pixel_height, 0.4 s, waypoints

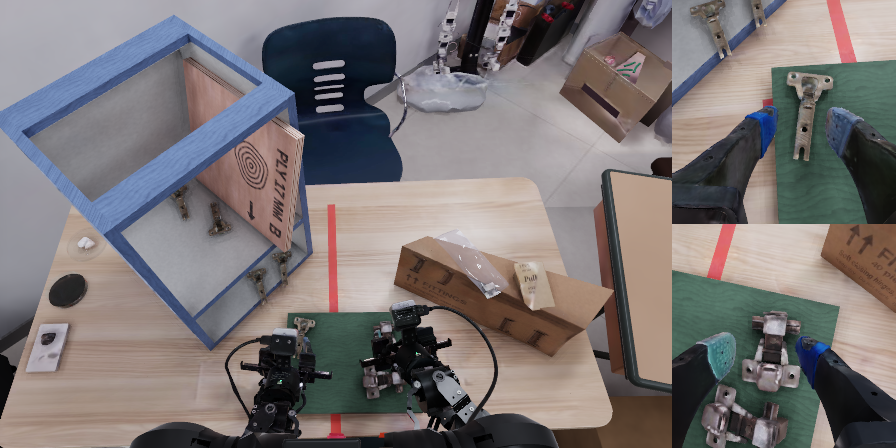R 99 828 262, -22 72 66, 97 7 25, 44. L -90 857 255, 9 55 83, 99 0 -10, 36. Camera 925, -1 85 52, 100 1 0

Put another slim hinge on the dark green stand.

R400270234526458525506 L267298059507442500505
